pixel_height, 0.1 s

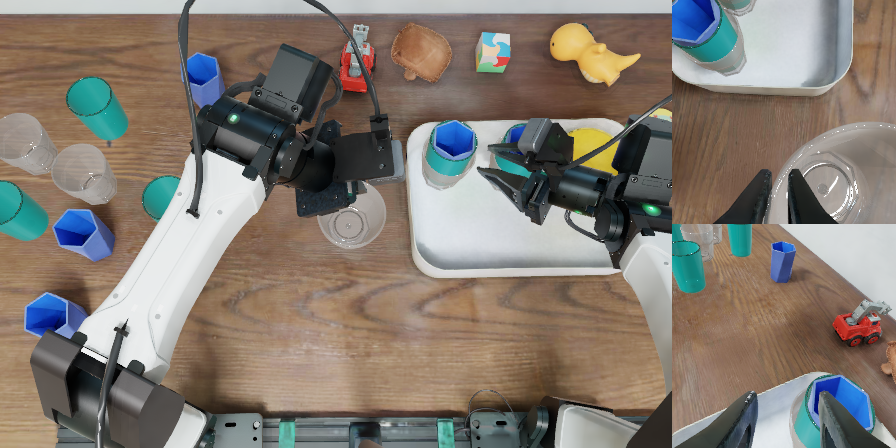R 211 678 317, -80 35 48, 48 -10 87, 32. L 32 658 273, 56 82 11, 9 7 -99, 10. Camera 906, 1 95 32, 100 -1 0

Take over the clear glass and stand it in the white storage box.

R472170238503494491499 L356179240499496505490
